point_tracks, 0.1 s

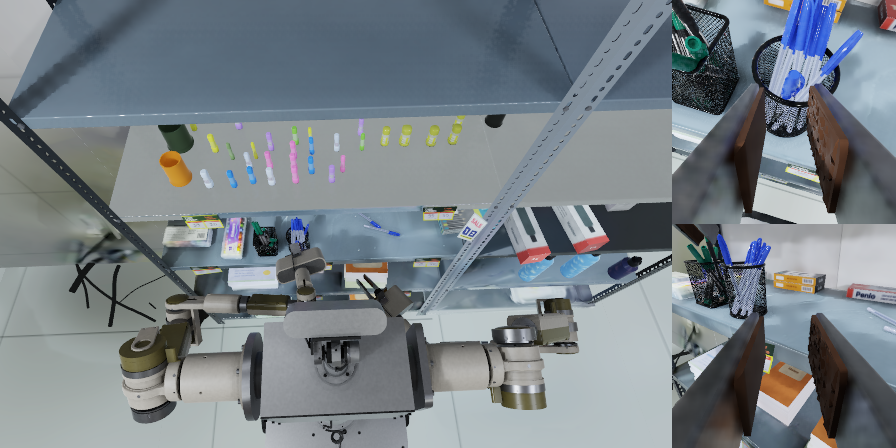R 91 193 1337, -61 -65 45, 79 -54 29, 23. L -132 82 1330, -17 -35 92, 95 -31 6, 21. Camera 1361, 0 -47 -88
0: (386.5, 307.3, 1.283)
1: (358.0, 284.5, 1.331)
2: (367.7, 277.2, 1.343)
10: (300.1, 264.1, 1.219)
11: (302.7, 246.5, 1.331)
12: (291.2, 250.3, 1.329)

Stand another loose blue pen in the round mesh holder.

0: (386.0, 306.8, 1.281)
1: (357.5, 283.9, 1.328)
2: (366.9, 276.8, 1.341)
10: (300.5, 264.7, 1.217)
11: (303.3, 247.1, 1.329)
12: (291.6, 250.9, 1.327)
